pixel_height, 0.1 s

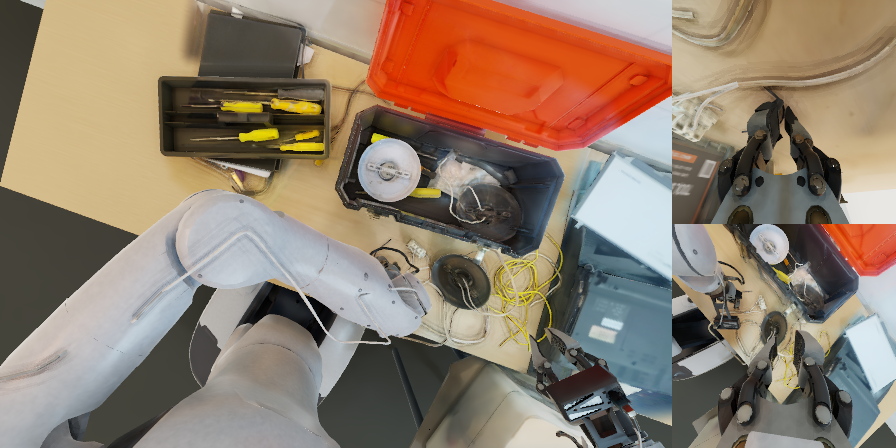R 313 469 -222, -26 74 62, 85 -14 52, 21. L 92 759 -187, 0 100 0, -85 -1 -53, 1. Camera 770, -1 100 -10, 100 1 0

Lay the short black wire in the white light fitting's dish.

R541337301500500500499 L377269011500500500499
